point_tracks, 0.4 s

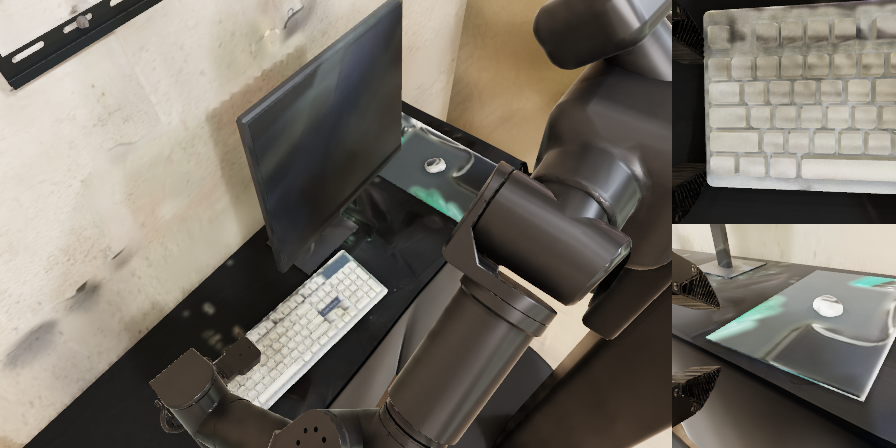R 407 -63 1259, -80 23 56, 58 54 61, 51. L -243 383 1025, -6 54 84, 71 61 -34, 86. Camera 1062, -2 -58 -82
0: (559.4, 183.8, 1.192)
1: (501.3, 188.9, 1.237)
2: (512.9, 206.1, 1.281)
10: (200.7, 406.6, 0.924)
11: (228.2, 442.6, 1.007)
12: (193.5, 401.7, 1.043)

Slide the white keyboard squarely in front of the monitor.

0: (559.2, 183.7, 1.192)
1: (501.1, 188.8, 1.237)
2: (512.8, 206.2, 1.281)
10: (228.0, 389.1, 0.941)
11: (253.8, 425.0, 1.024)
12: (218.1, 386.4, 1.060)
